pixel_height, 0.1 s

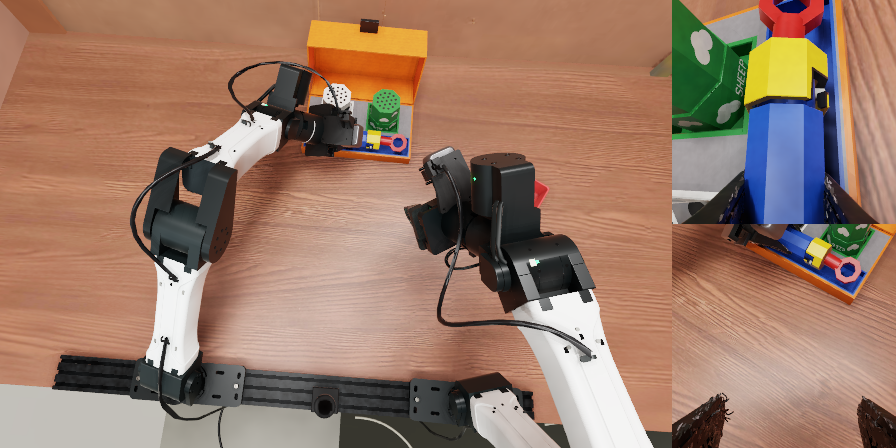R 147 594 230, -29 77 57, 90 1 44, 64. L 32 775 452, 74 64 19, -10 38 -92, 32. Camera 814, 1 95 32, 100 -1 0

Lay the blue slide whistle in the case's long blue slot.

R428204220500500500501 L348138039500500500514
